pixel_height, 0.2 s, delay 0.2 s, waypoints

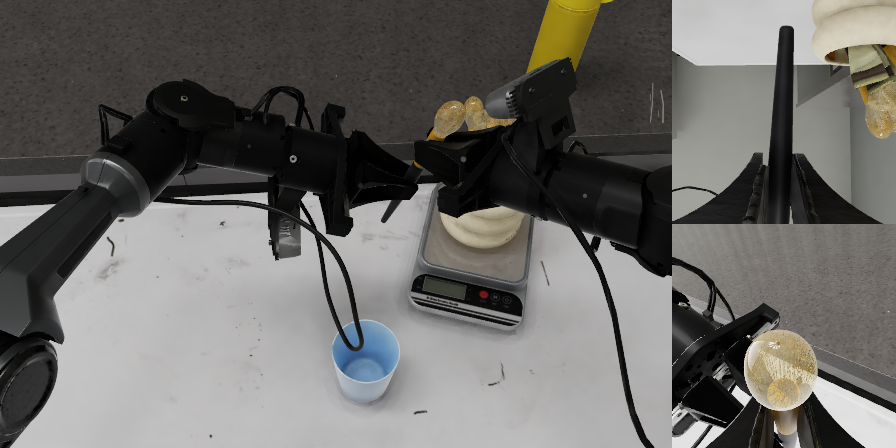R 88 430 398, -70 33 63, 70 21 68, 13. L 63 484 402, 92 38 6, -4 -4 100, 12. Camera 717, 0 81 59, 100 0 0

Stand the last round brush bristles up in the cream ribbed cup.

R434145291502500500487 L399180235499500501518
